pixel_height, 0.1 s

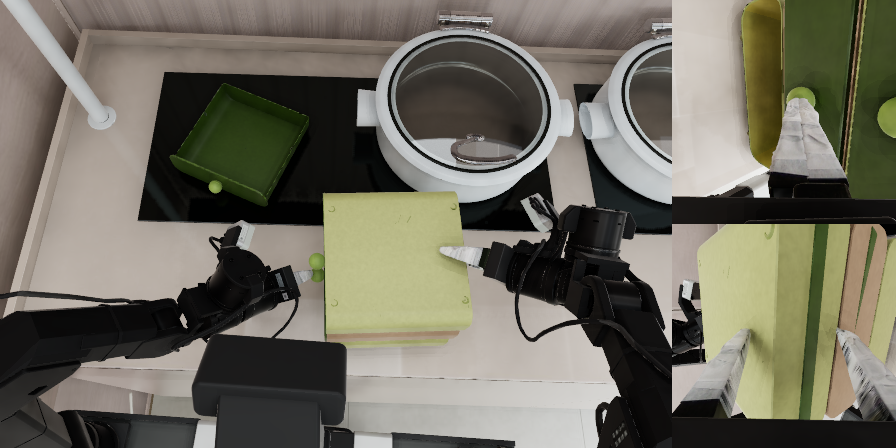R 188 680 223, -72 55 41, 62 78 4, 72. L -37 754 214, 65 61 46, 68 -73 1, 0. Camera 885, 2 93 37, 100 -2 0

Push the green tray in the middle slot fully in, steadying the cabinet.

R460257202497501498500 L305277126498500502500
